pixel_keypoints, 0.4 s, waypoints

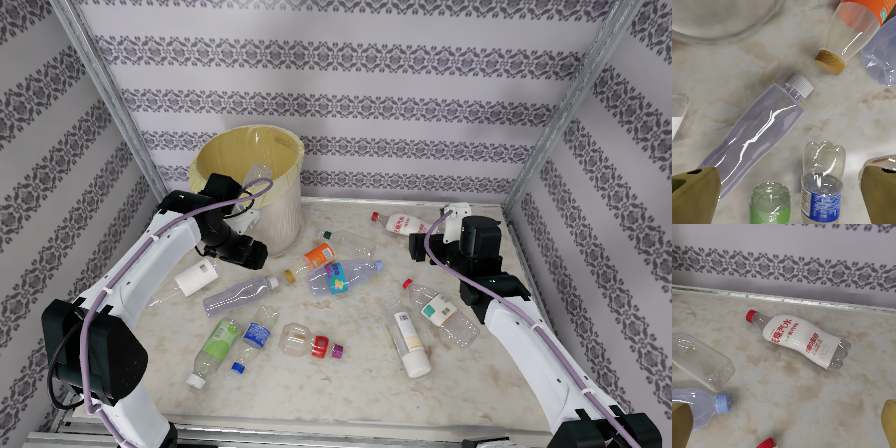R 231 27 772, -10 -35 93, 99 -8 7, 92. L -215 78 791, 15 43 89, 94 22 -26, 72. Camera 848, 1 -65 -76

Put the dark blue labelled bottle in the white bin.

R624553500576521500626515500 L400573559435622522405609531
